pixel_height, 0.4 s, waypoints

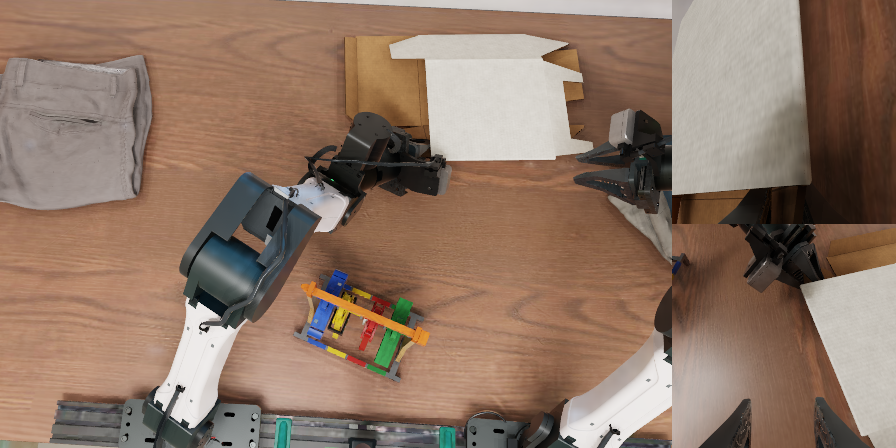R 338 730 303, -79 58 21, 26 2 97, 30. L 146 879 405, 73 47 49, -1 73 -68, 11. Camera 921, 0 96 30, 100 0 0

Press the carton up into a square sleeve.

R585170192500500500499 L427148040500500500501
